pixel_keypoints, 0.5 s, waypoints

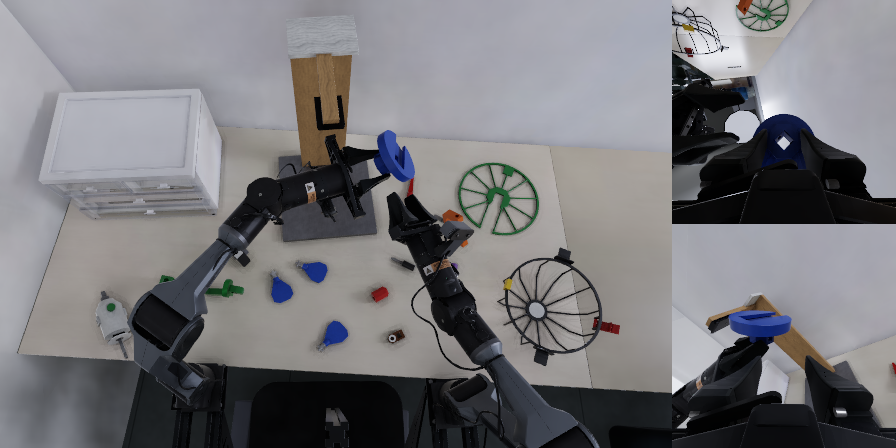R 129 -45 801, -35 -88 31, 65 1 76, 56. L 79 -109 789, 93 -30 23, -34 -92 18, 42. Camera 1088, 2 -37 -93

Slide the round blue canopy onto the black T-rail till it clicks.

R589546488555457470571458472 L482437503539403498542417508
